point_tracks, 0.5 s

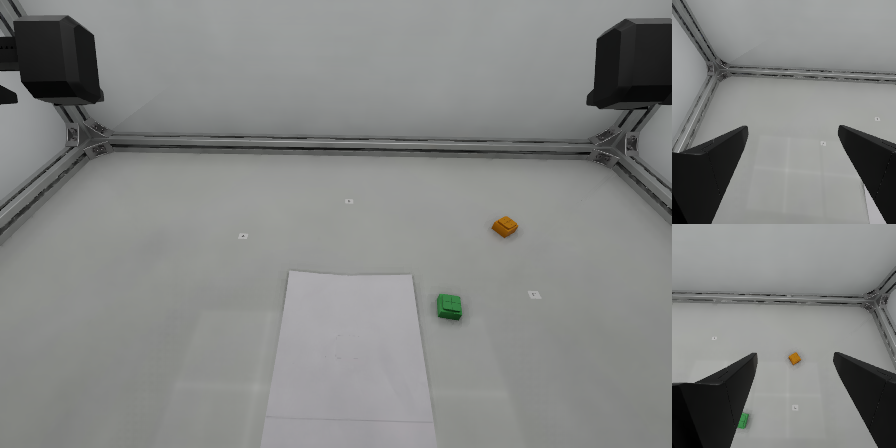R 308 -131 306, 1 -8 100, 100 -1 -1, 72. L -299 -135 310, -5 -9 99, 100 -4 4, 86. Camera 439, 1 -70 -72
0: (824.5, 30.8, 0.186)
1: (589.8, 97.6, 0.307)
2: (679.4, 96.7, 0.306)
10: (-121.3, 31.3, 0.190)
11: (102.0, 93.6, 0.312)
12: (-3.8, 95.8, 0.307)

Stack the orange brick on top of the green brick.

0: (701.5, 129.5, 0.285)
1: (557.4, 168.2, 0.398)
2: (606.1, 160.3, 0.410)
